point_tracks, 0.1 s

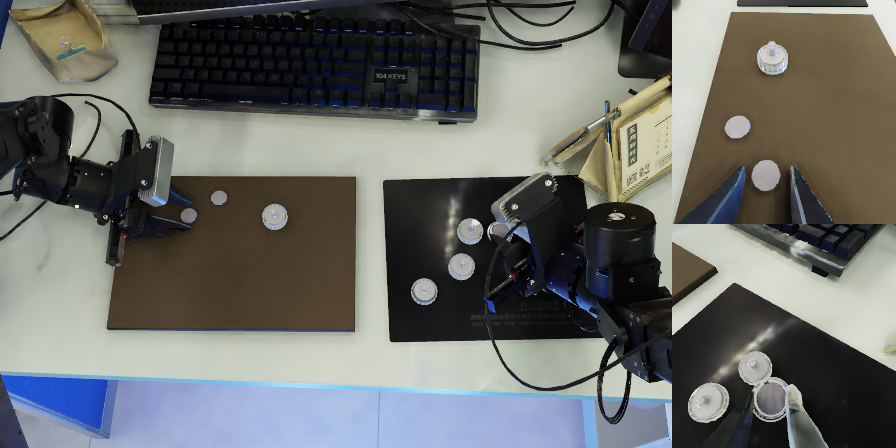R 200 13 873, -45 -34 83, 81 -54 21, 24. L -192 -13 920, 81 24 53, -1 92 -40, 32. Camera 861, -3 -39 -92
0: (581.0, 276.1, 0.774)
1: (493.1, 245.4, 0.869)
2: (521.6, 225.1, 0.878)
10: (83.5, 187.1, 0.857)
11: (178.1, 232.8, 0.910)
12: (182.3, 194.3, 0.930)

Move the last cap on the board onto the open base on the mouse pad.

0: (584.6, 278.2, 0.781)
1: (504.1, 241.2, 0.878)
2: (526.7, 227.1, 0.884)
10: (83.6, 187.6, 0.858)
11: (177.5, 234.0, 0.911)
12: (181.8, 195.3, 0.932)
